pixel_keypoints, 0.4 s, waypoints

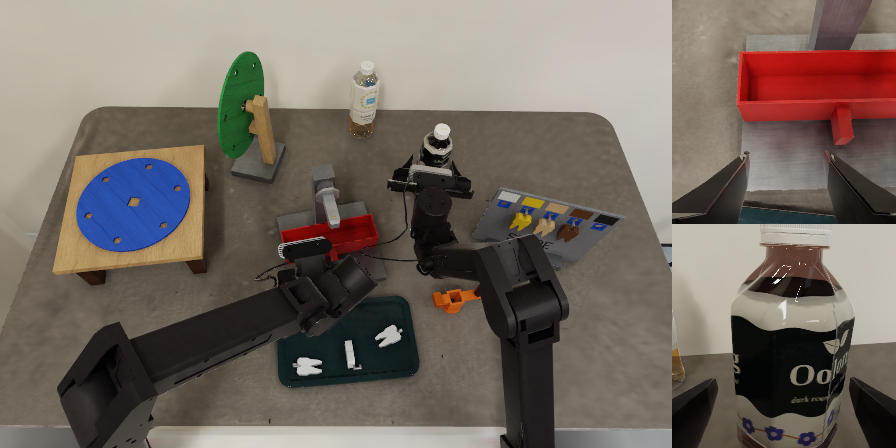R 205 -132 950, 18 -81 55, 98 16 -10, 79. L -46 85 823, -14 -23 96, 98 -17 10, 44. Camera 873, 1 -50 -87

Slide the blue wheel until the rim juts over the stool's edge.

R593503467570429473622438471 L436578445454559457421565457
